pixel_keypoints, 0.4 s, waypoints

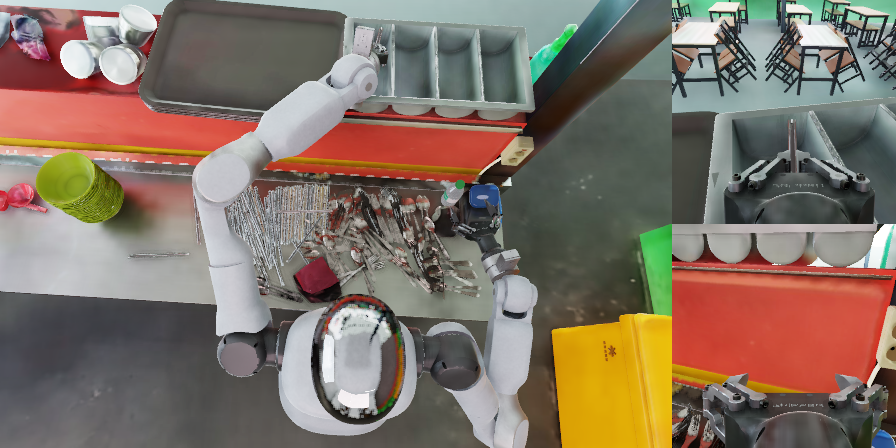R 388 -63 1108, -22 -83 52, 97 -22 5, 102. L 112 -490 1027, 26 -61 75, 96 25 -13, 8. Camera 1315, 1 -30 -95

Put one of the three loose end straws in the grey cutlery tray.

L532257511544240511537237510
